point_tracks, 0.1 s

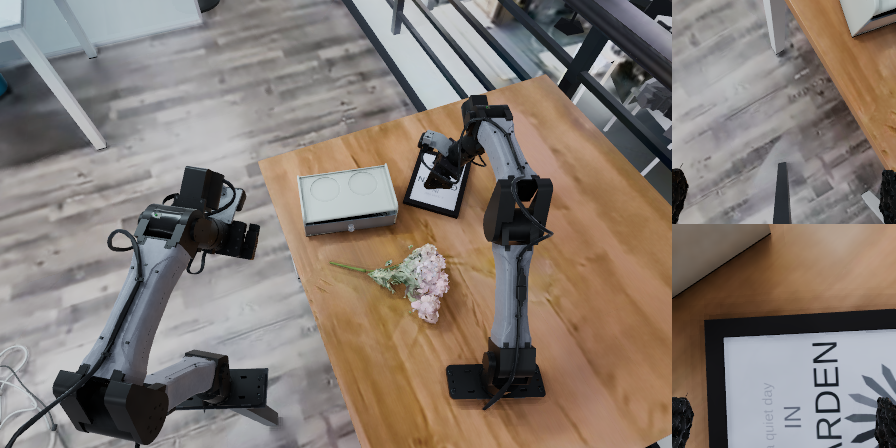R 259 -133 1084, -43 37 83, 40 -74 54, 89. L -212 32 834, 10 12 99, 98 16 -12, 94. Camera 952, -2 -51 -86
0: (463.9, 150.7, 0.985)
1: (427.4, 188.3, 1.055)
2: (438.4, 160.6, 1.113)
10: (208.4, 233.8, 0.715)
11: (259.1, 243.9, 0.827)
12: (206.3, 235.0, 0.840)

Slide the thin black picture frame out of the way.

0: (468.8, 146.7, 0.989)
1: (429.5, 182.0, 1.060)
2: (439.6, 152.7, 1.115)
